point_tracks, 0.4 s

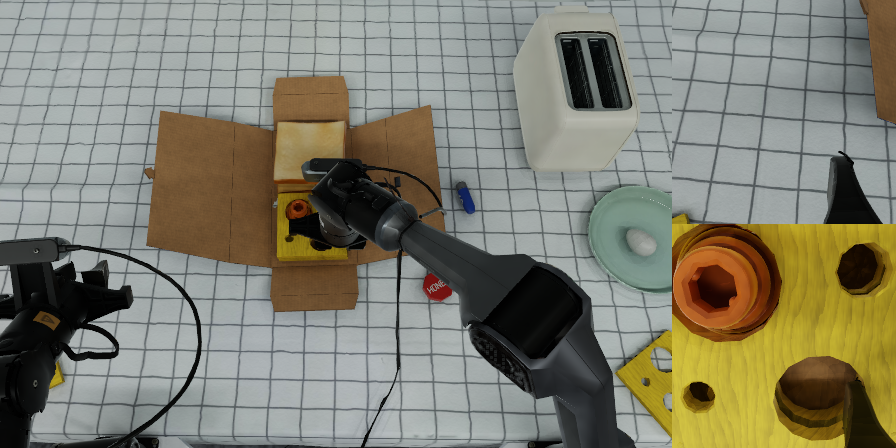R 6 24 885, -1 28 96, 100 1 0, 21. L -304 59 700, -5 -37 93, 100 -7 3, 33. Camera 857, 0 -39 -92
0: (341.0, 216.9, 0.769)
1: (326.5, 239.7, 0.884)
2: (353.2, 240.0, 0.885)
10: (45.0, 324.9, 0.588)
11: (108.1, 270.6, 0.700)
12: (64.3, 273.8, 0.699)

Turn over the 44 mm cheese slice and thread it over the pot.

0: (341.1, 218.6, 0.775)
1: (334.2, 240.7, 0.890)
2: (347.1, 240.7, 0.890)
10: (45.0, 324.8, 0.588)
11: (108.1, 270.6, 0.700)
12: (64.5, 273.8, 0.699)
